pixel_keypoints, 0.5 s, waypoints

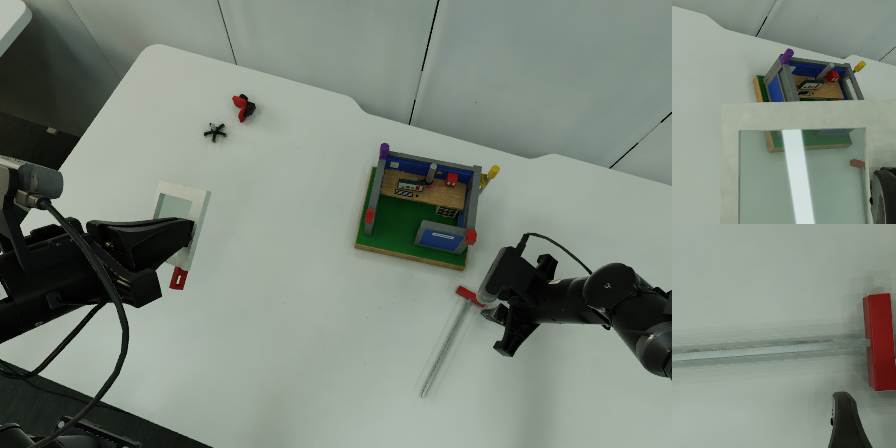R 253 128 683, -30 20 93, 56 -76 34, 33. L -151 7 395, 62 -33 71, 78 18 -59, 7. Camera 733, 0 -40 -92

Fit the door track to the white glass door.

R715613515654640514667593514 L197591513348518520336512509
